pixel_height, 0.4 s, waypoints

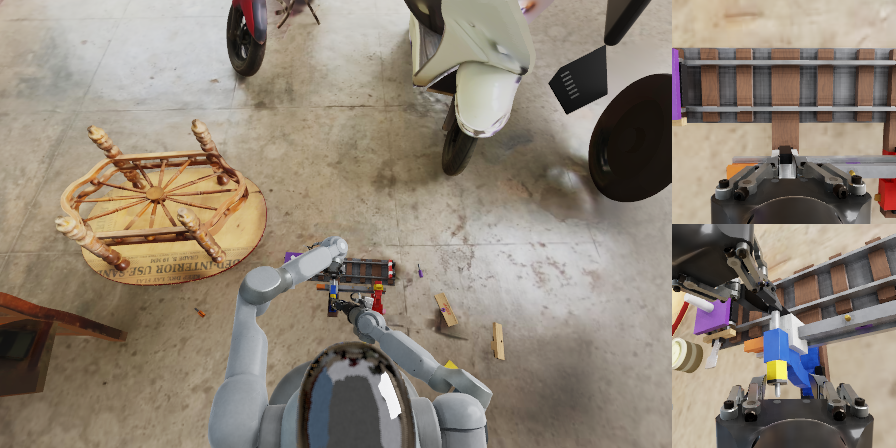R -15 1423 396, -42 75 51, 85 52 -6, 48. L -22 1415 487, -2 100 -1, 100 1 -5, 14. Camera 1541, -1 88 47, 100 1 0

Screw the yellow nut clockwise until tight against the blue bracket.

R333299125499497466501 L334278126500500500486
